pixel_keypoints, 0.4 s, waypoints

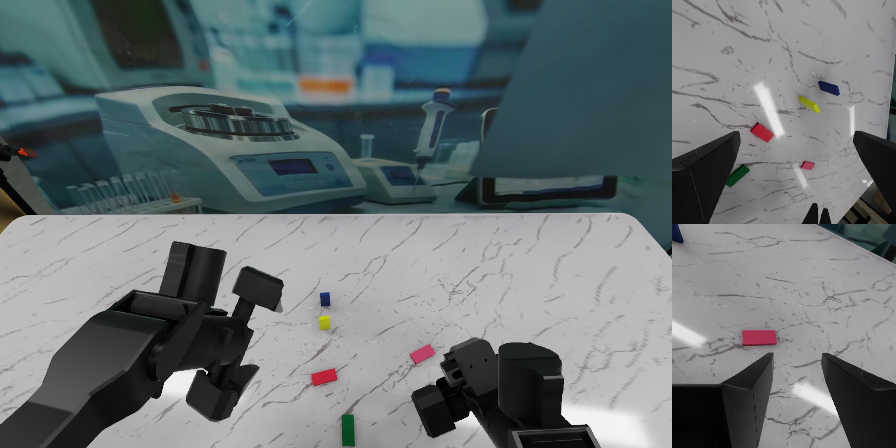R 198 221 527, -3 -9 100, 92 -39 -1, 36. L -106 172 501, 34 28 90, 37 -92 15, 86. Camera 619, -1 -69 -72

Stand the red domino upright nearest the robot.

R664783500607720500642697500 L415682613464645599460750540
